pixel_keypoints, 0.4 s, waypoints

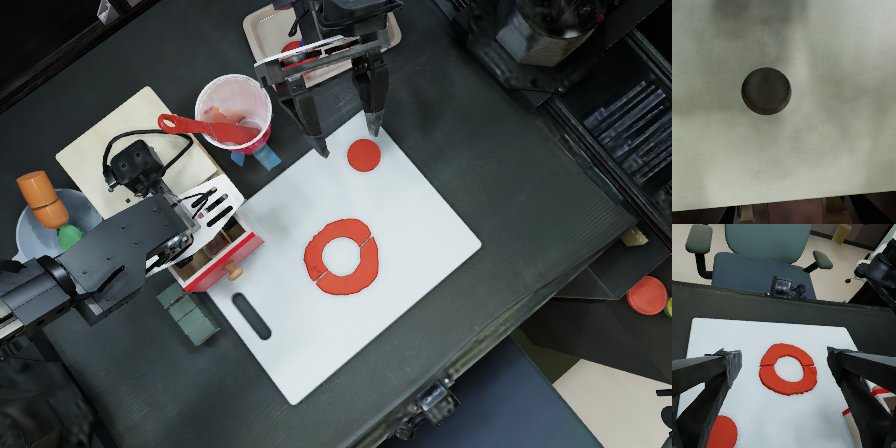R 14 -99 532, 31 91 29, -85 40 -35, 62. L -184 12 659, -8 1 100, 78 -63 7, 36. Camera 693, 0 -13 -99

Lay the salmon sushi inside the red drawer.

R479212498543354500480391498 L351518512376512507365525511
